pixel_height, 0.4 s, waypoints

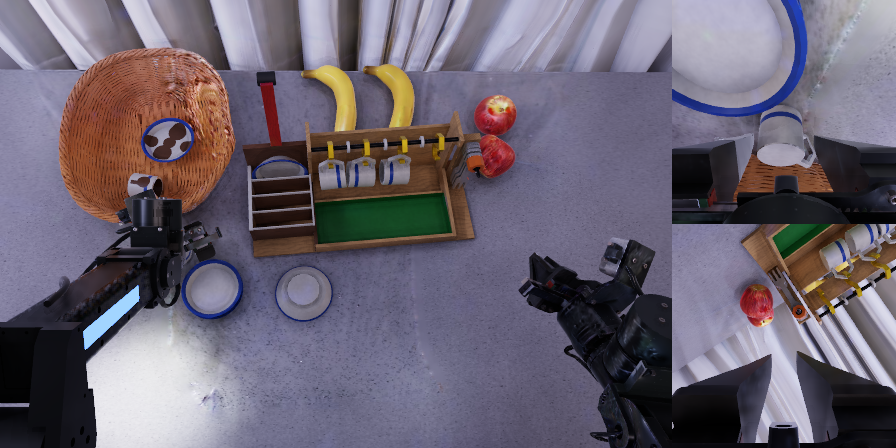R 278 606 210, -16 48 86, -85 -52 13, 20. L -260 769 286, -21 87 45, -90 0 -43, 60. Camera 804, 1 92 40, 100 -1 0

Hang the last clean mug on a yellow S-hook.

R542264197500500500501 L173249035500501499442
